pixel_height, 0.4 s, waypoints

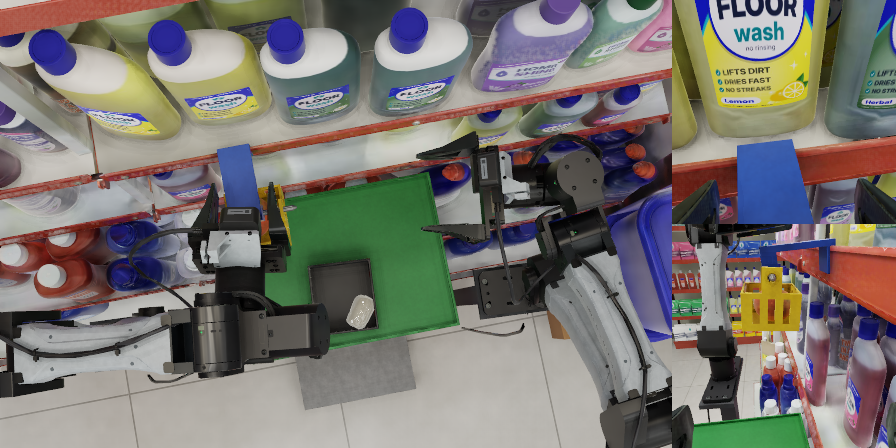R 121 1100 161, -100 -1 -7, -7 0 100, 93. L -112 1001 143, -2 22 98, 100 -2 2, 65. Camera 1370, 0 99 11, 100 0 0

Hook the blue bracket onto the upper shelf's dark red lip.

R430192270500500500501 L240209388499515502501
